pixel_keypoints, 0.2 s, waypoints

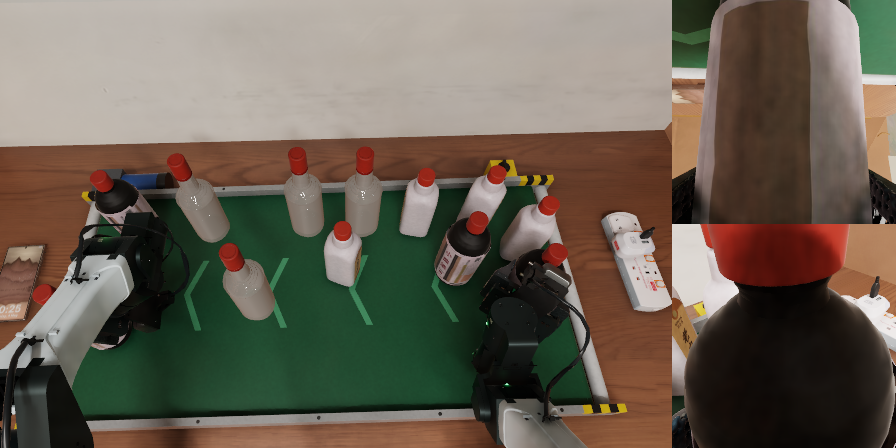R 325 90 731, 55 -58 60, 82 50 -28, 75. L -415 151 735, -74 40 54, 10 86 -49, 75. Camera 843, -2 -48 -88

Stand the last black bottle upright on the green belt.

R673659504681571498712597512 L286601506246660516252612488
